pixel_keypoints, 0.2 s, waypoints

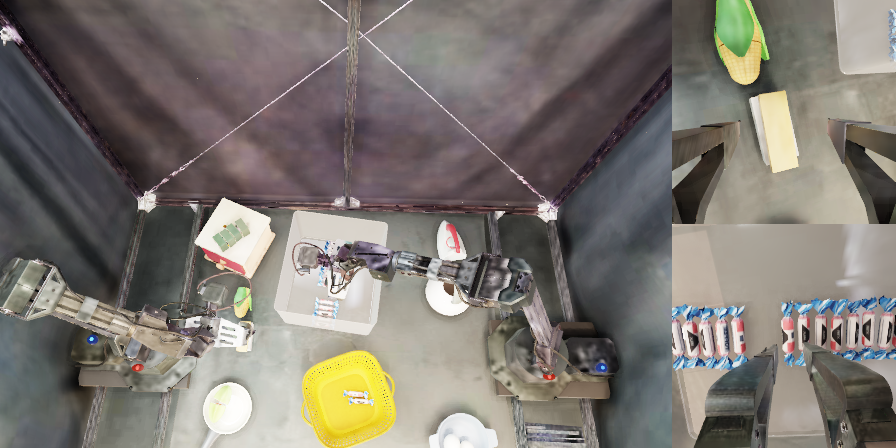R -14 148 1249, -29 38 88, 14 -89 43, 20. L -244 257 1161, 33 6 94, 94 10 -33, 62. Camera 1243, 0 -43 -90

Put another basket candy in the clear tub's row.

R510553451494584457495566454
